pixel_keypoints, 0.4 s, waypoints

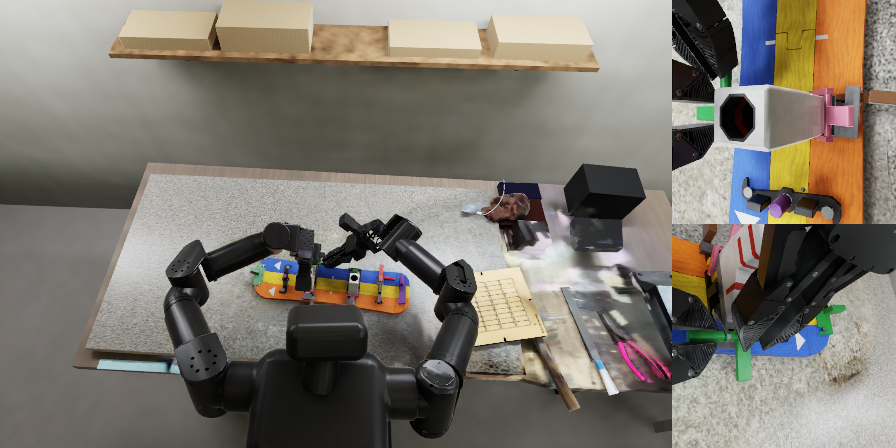R -34 136 1434, -75 44 50, 8 -68 73, 11. L -85 121 1422, 3 23 97, -100 -7 4, 19. Camera 1344, 0 -53 -85

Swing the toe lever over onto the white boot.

R516536500490560503491554497 L473550501470555502483556502
